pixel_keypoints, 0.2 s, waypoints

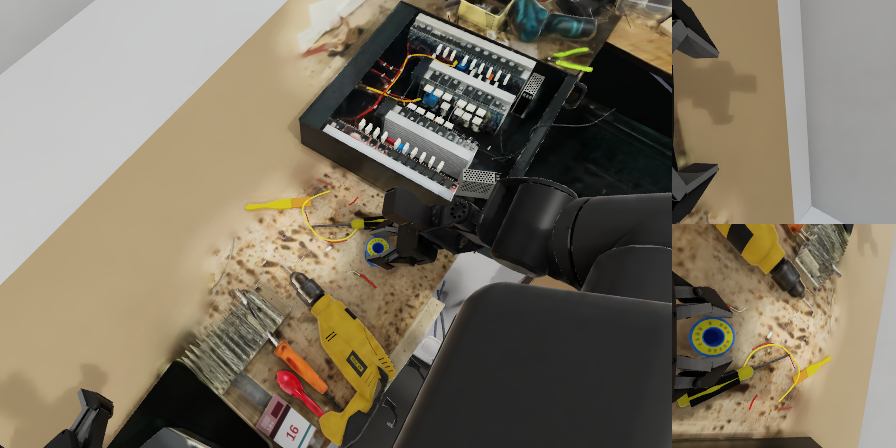R 77 43 837, -65 21 73, 17 -89 41, 45. L -365 255 566, -61 -25 75, 66 -69 30, 107. Camera 819, 0 -43 -91

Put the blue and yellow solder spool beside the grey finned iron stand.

R588507475534534487536520465
